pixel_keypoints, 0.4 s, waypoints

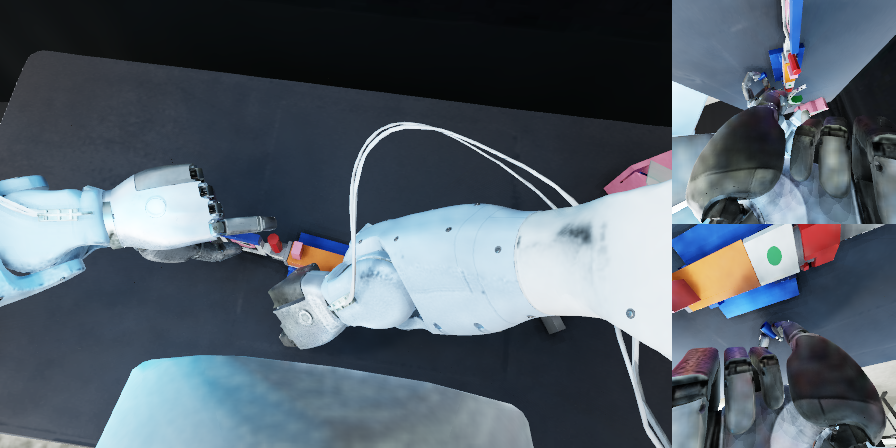R -32 134 747, -4 8 100, 99 -14 5, 13, tips -49 -83 194, -46 -101 194, -27 -76 98, -7 -80 92, 11 -87 83. L -110 12 646, 51 10 85, 74 -56 -38, 39, tips -50 73 198, -49 120 198, -22 76 100, -3 78 94, 16 85 83. Camera 773, 0 -33 -94

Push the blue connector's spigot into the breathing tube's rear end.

R564565365543551389558557388t500500500 L335500500428493499394536501t500500500i500500500m500500500
